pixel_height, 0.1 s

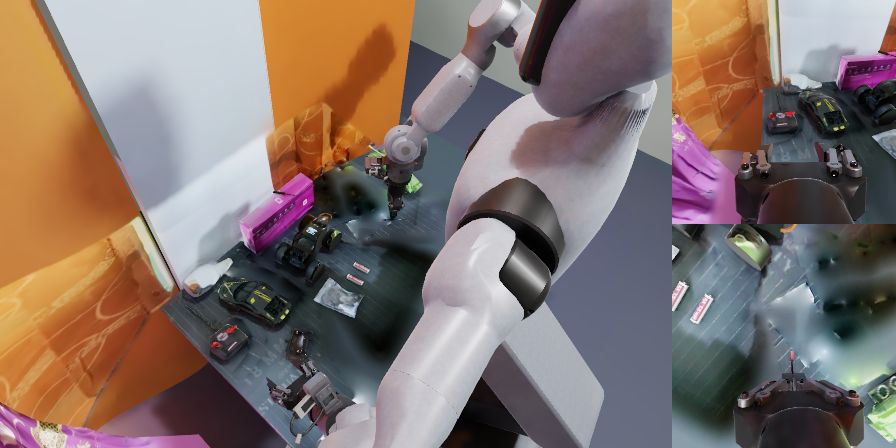R 168 1148 906, 0 100 0, -2 0 100, 3. L -119 1031 398, -55 58 61, 74 0 67, 59. Camera 1203, 0 79 61, 100 0 0

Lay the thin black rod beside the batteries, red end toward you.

R390222056501466499497 L280370172500500500501
